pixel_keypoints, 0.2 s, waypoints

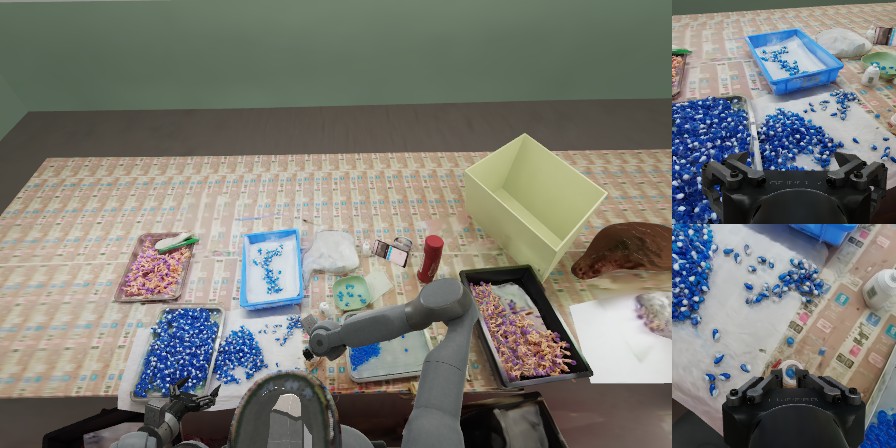R -83 448 1254, -19 44 88, 79 -46 40, 15. L -399 476 1101, 21 -19 96, 97 17 -18, 102. Camera 1297, 0 -66 -75

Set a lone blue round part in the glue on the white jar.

R481683496473694498480687494
